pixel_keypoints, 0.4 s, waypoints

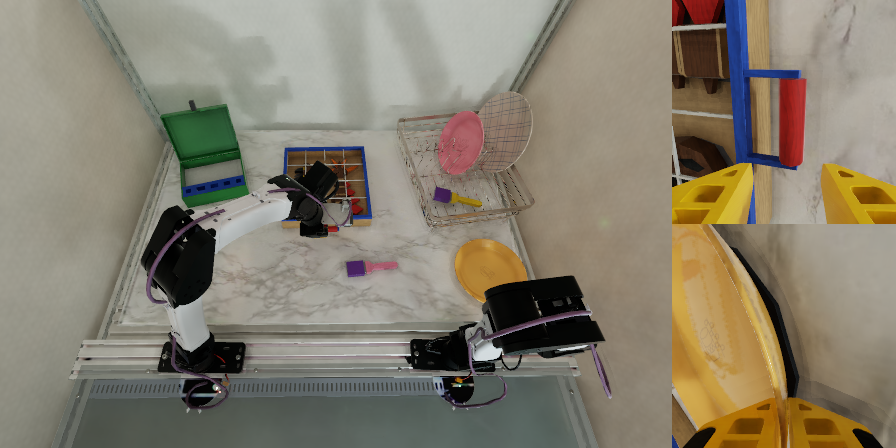R 432 212 849, -7 -22 97, 3 97 23, 4. L -40 -1 875, 23 24 94, 4 97 -26, 34. Camera 854, 2 -51 -86

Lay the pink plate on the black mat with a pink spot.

R690656504660609501659632506 L472481500486516499485483501
